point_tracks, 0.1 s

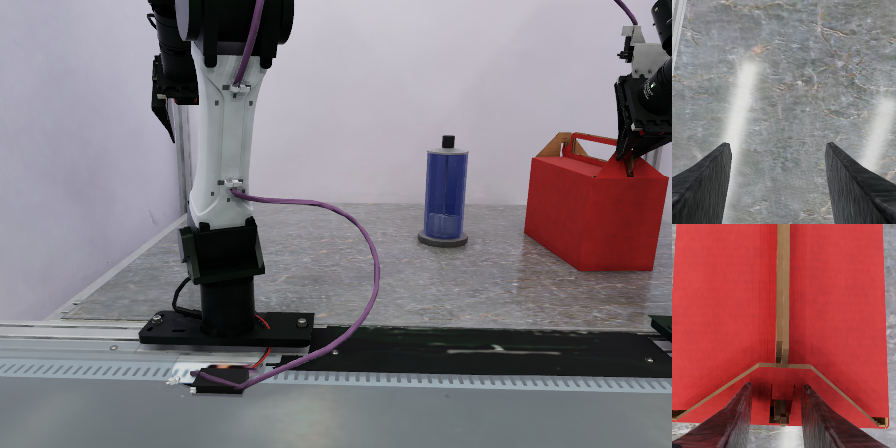R 465 -119 808, -2 33 95, 100 -1 2, 22. L -236 -148 809, -14 58 80, 98 -5 21, 44. Camera 300, 0 -96 -26
0: (676.7, 108.5, 0.694)
1: (614.3, 149.3, 0.807)
2: (640.5, 149.1, 0.808)
10: (180.9, 69.4, 0.713)
11: (209.2, 131.0, 0.816)
12: (167.8, 131.4, 0.803)

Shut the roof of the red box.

0: (677.6, 109.7, 0.693)
1: (615.4, 151.4, 0.805)
2: (641.1, 151.2, 0.806)
10: (180.9, 69.4, 0.713)
11: (209.4, 131.0, 0.816)
12: (167.7, 131.4, 0.803)
